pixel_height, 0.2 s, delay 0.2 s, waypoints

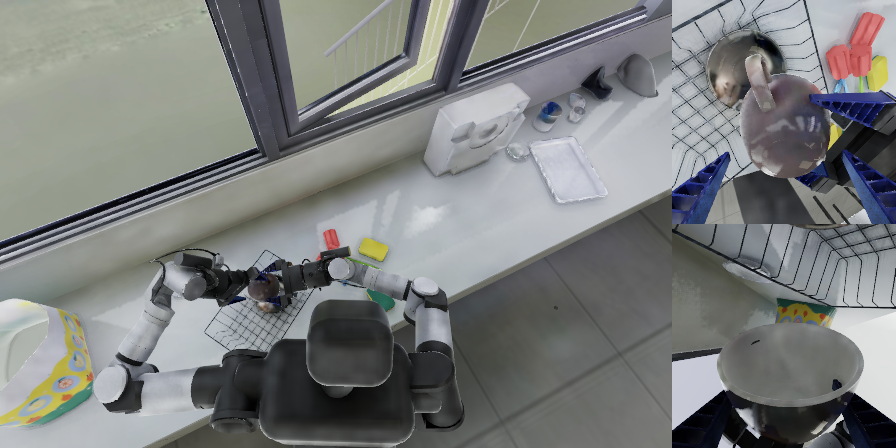R -269 1120 313, -94 32 -9, 18 24 -95, 86. L -292 1092 299, 43 88 20, 74 -47 49, 103. Camera 1326, -2 90 44, 100 2 0

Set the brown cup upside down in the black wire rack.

R264286206501500500474 L260288208500501500457
